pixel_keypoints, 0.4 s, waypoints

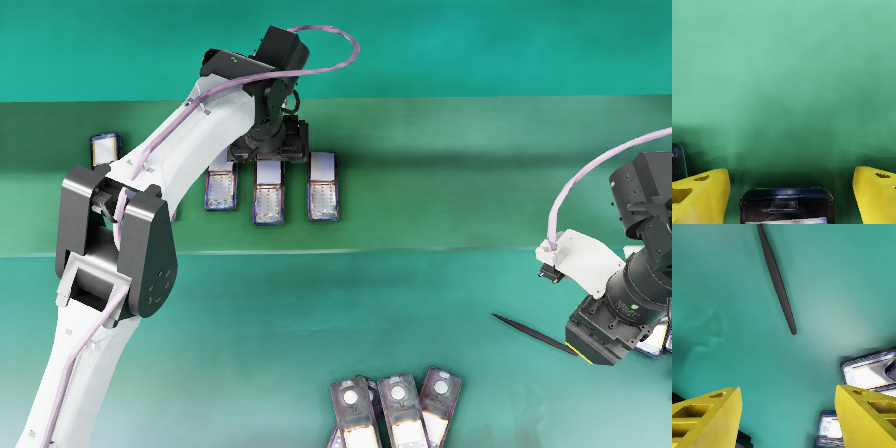R 300 115 662, 1 46 89, 69 -64 33, 50. L -100 -110 896, -1 20 98, 100 -1 1, 64. Camera 763, 0 -45 -89

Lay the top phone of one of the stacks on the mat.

R811593500743684499778616501 L424337472464380476405381477
